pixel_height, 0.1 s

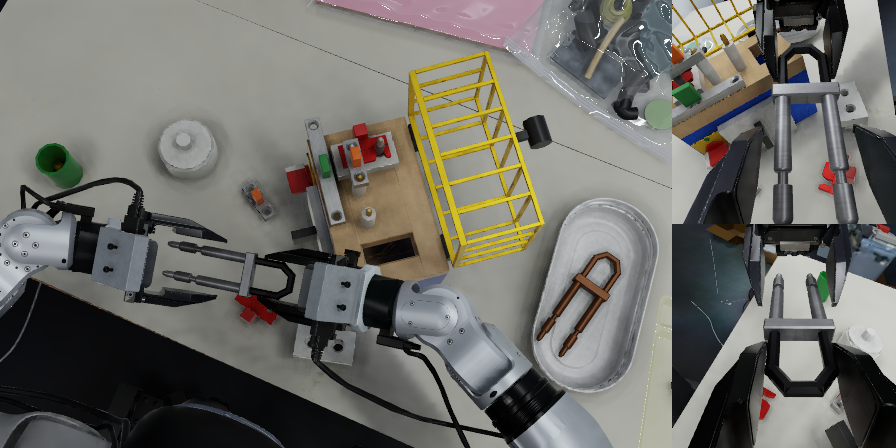R -62 787 152, -92 29 25, 18 -23 96, 37. L -124 789 164, 93 35 -9, -18 25 -95, 52. Camera 940, 0 97 26, 100 0 0

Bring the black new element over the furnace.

R275287144501500500463 L210267150500500500501
